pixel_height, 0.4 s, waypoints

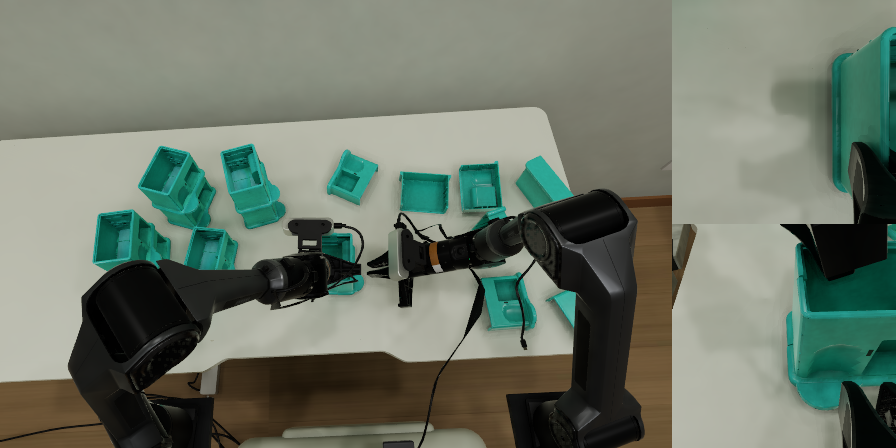R 44 792 250, -85 52 0, 1 1 100, 12. L -65 781 252, 0 94 35, 100 0 0, 2. Camera 852, -4 91 40, 100 4 0

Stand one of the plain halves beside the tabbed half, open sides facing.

R366270059500500500499 L318267071500500500515
